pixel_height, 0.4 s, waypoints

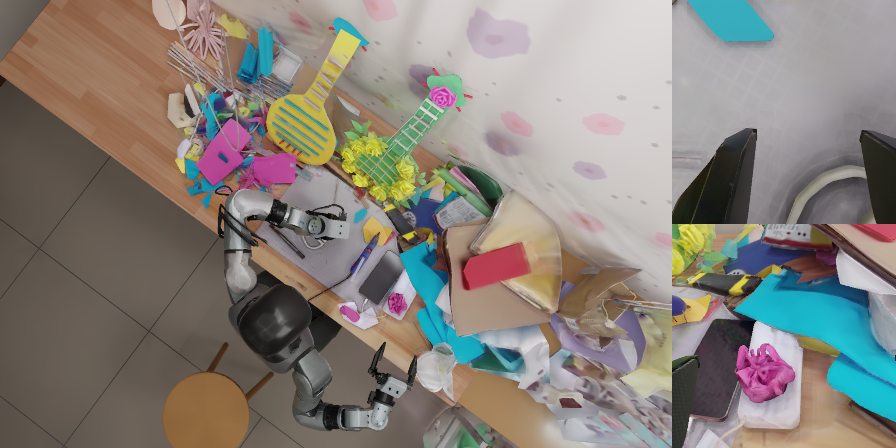R 165 1189 -249, 38 26 88, 91 6 -41, 82. L -2 1325 92, 49 87 2, -14 10 -99, 42. Camera 1373, 0 100 8, 100 0 0

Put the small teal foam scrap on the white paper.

R399353185 L357218024494439471499
